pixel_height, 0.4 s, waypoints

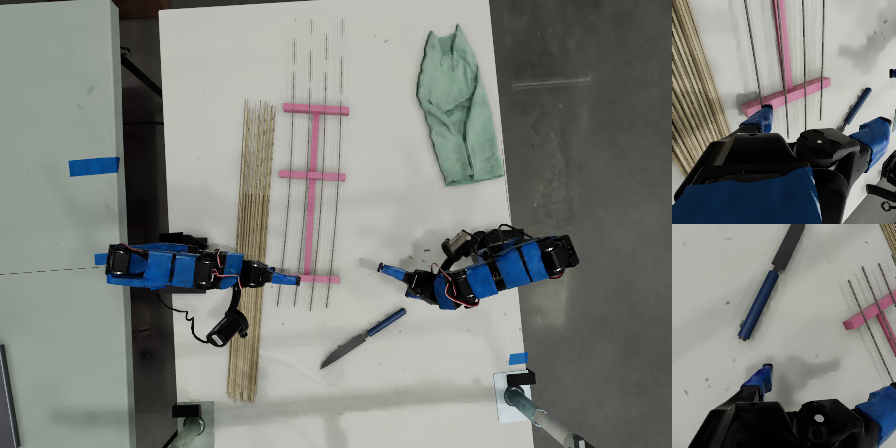R 151 747 -91, -43 89 -16, -80 -29 52, 92. L -113 730 -56, 57 82 -7, 80 -57 -16, 85. Camera 809, 1 100 6, 100 -1 0

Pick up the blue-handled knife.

R394311057485524489485 L277287065496500524485
